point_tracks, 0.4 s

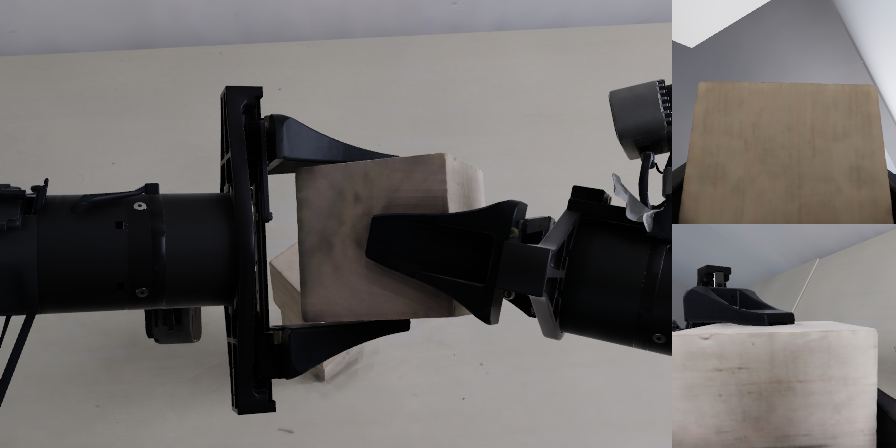R 45 10 447, -90 -18 39, 39 6 92, 80. L 21 11 455, 96 -2 27, -5 -100 8, 78. Camera 686, 0 -59 -81
0: (663.6, 289.6, 0.400)
1: (391.4, 237.8, 0.402)
2: (447.8, 246.3, 0.493)
10: (144.5, 251.5, 0.422)
11: (370.4, 153.2, 0.459)
12: (379.7, 337.2, 0.451)

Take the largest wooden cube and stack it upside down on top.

0: (662.8, 290.9, 0.402)
1: (384.3, 238.5, 0.394)
2: (452.5, 248.3, 0.504)
10: (144.7, 251.5, 0.422)
11: (372.4, 190.9, 0.457)
12: (377.8, 298.4, 0.453)
